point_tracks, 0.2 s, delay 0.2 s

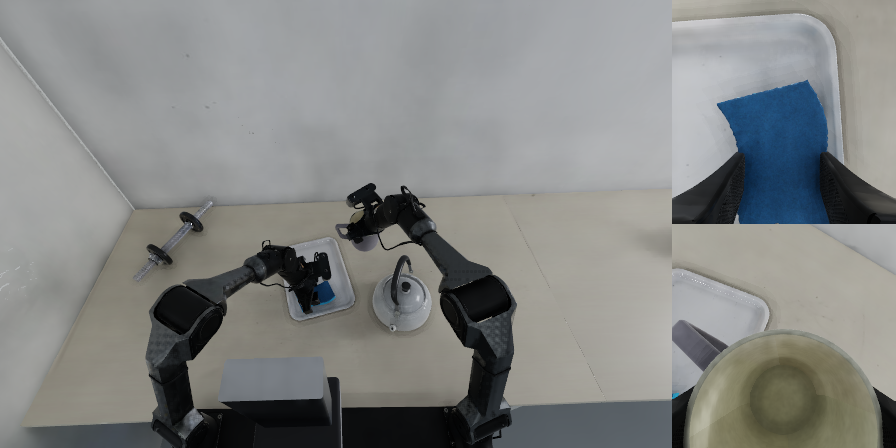R 79 8 893, -28 21 94, 81 -47 34, 88. L -63 199 908, 32 54 78, 18 77 -61, 49. Camera 887, -3 -62 -78
0: (381.3, 217.1, 0.780)
1: (348.7, 236.0, 0.874)
2: (378.5, 218.0, 0.911)
10: (296.9, 275.9, 0.815)
11: (315.8, 304.3, 0.887)
12: (312.6, 282.6, 0.929)

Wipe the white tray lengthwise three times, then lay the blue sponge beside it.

0: (381.2, 217.2, 0.780)
1: (354.7, 232.5, 0.882)
2: (372.9, 221.5, 0.904)
10: (296.9, 276.3, 0.811)
11: (316.2, 304.3, 0.883)
12: (313.0, 282.9, 0.925)
